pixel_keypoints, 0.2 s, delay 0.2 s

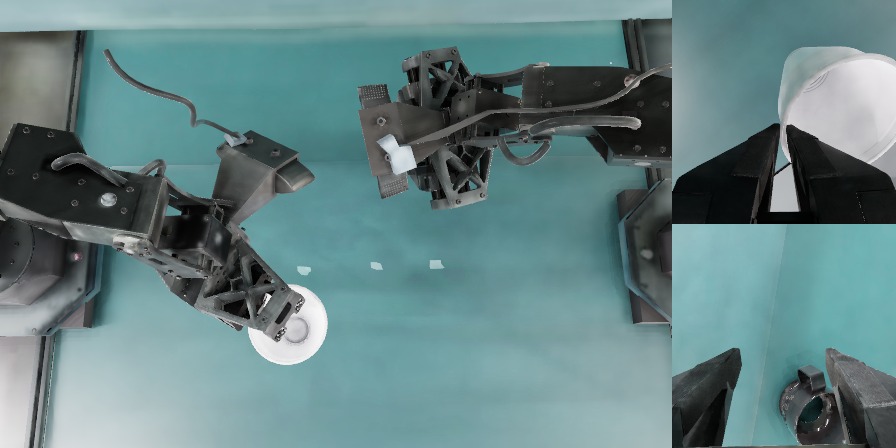R 77 -92 645, -40 1 92, -22 -97 -8, 44. L -82 79 592, 27 41 87, 80 40 -44, 2. Camera 811, -2 -26 -97

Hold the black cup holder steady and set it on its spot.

R602318524568387529554312532 L323656501392704504379692500
